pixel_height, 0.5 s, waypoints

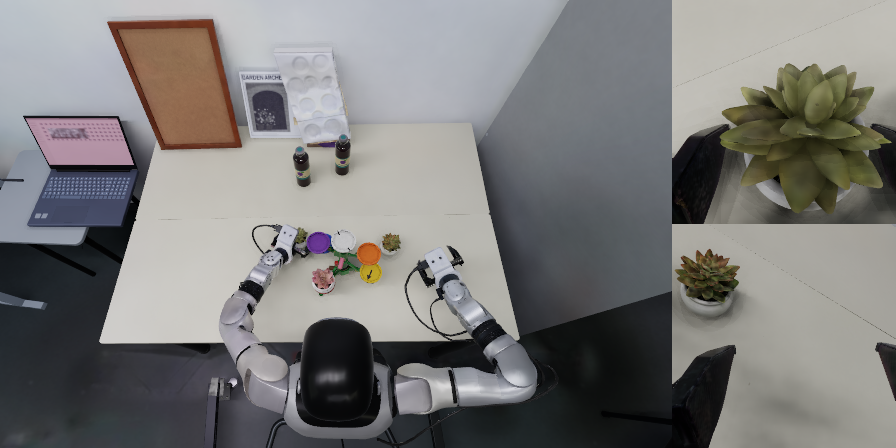R 275 888 340, -10 54 83, 86 -38 35, 82. L -110 1010 448, 45 51 74, 86 -2 -51, 81. Camera 1030, 0 90 44, 100 -1 0

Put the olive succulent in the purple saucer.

R434256142501501499501 L300238017500502501437
